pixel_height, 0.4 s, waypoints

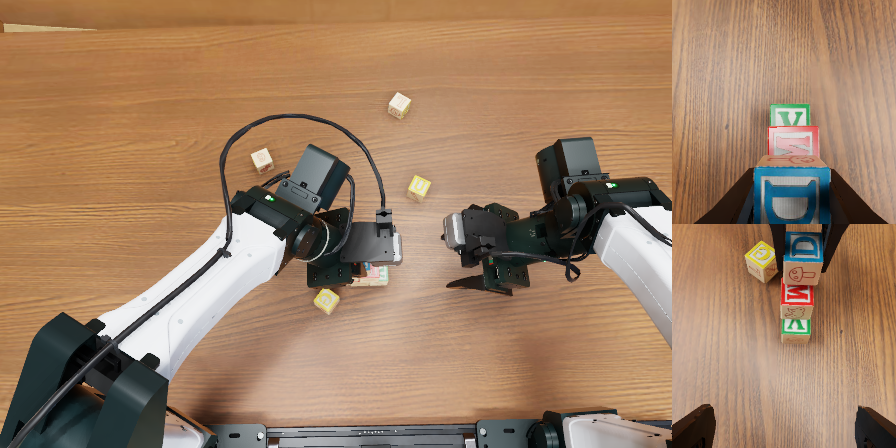R 150 659 180, -70 72 -2, -3 -1 100, 64. L 21 699 187, 50 86 1, 2 0 -100, 29. Camera 788, -2 94 33, 100 2 0

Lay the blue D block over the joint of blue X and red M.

R453260128500500500501 L360265083501500500490
